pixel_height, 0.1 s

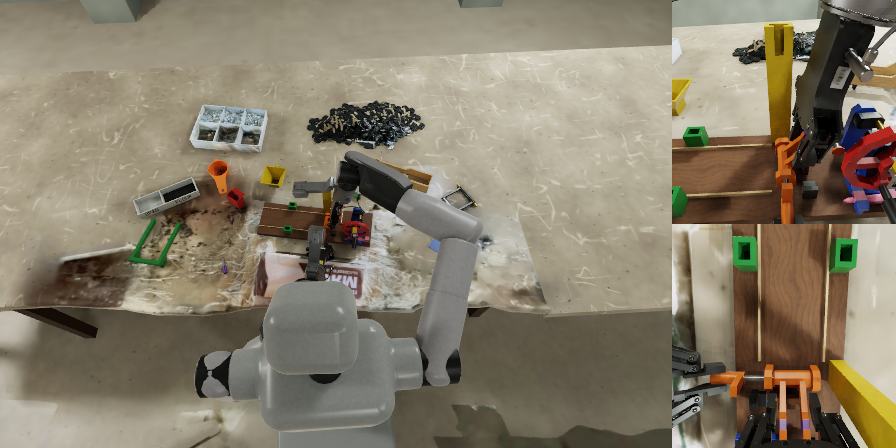R -24 1088 616, -20 98 3, 12 -1 99, 31. L -53 1115 539, 12 51 85, 99 0 -14, 12. Camera 1145, -1 88 48, 100 1 0

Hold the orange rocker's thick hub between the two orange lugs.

R332218057500500500499 L323242030500500500488
